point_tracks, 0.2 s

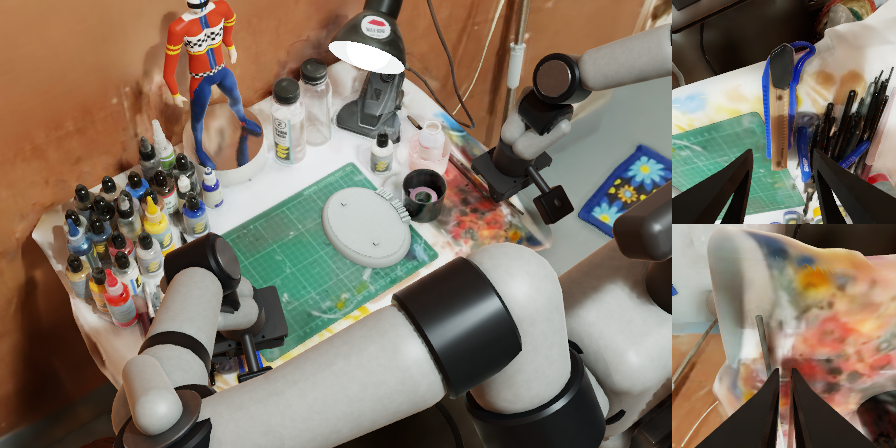R 244 -45 1364, -6 49 87, -81 48 -33, 9. L -116 154 1154, -4 46 89, -96 23 -16, 44. Camera 1105, 0 -58 -81
0: (517.5, 148.8, 1.260)
1: (505.8, 189.6, 1.369)
2: (491.4, 198.5, 1.360)
10: (239.3, 309.7, 1.047)
11: (219.8, 351.7, 1.148)
12: (269.1, 338.9, 1.159)

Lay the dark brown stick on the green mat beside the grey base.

0: (502.3, 133.3, 1.266)
1: (488.9, 175.9, 1.373)
2: (478.9, 182.0, 1.367)
10: (239.3, 309.7, 1.047)
11: (219.4, 351.8, 1.148)
12: (269.5, 338.7, 1.159)
